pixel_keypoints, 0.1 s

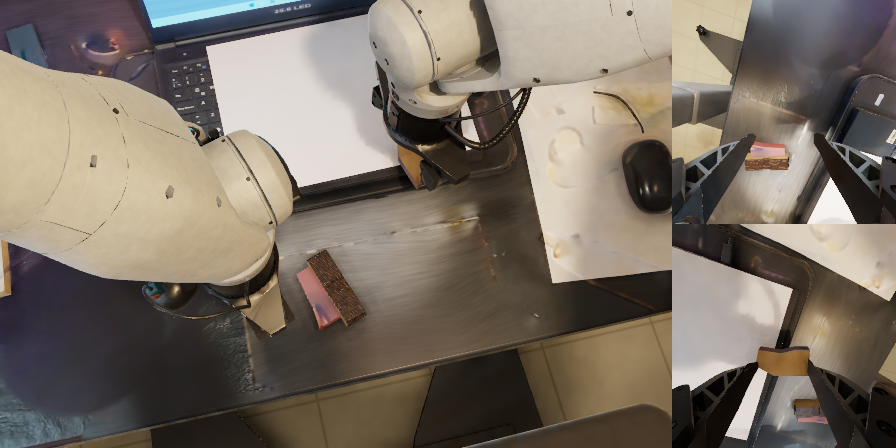R 86 -75 796, 1 32 95, 49 83 -28, 61. L -91 66 748, 0 31 95, -52 -81 27, 79. Camera 817, 0 -32 -95

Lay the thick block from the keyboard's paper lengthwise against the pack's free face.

R586337496558374494591450498 L381548494376534495424656494
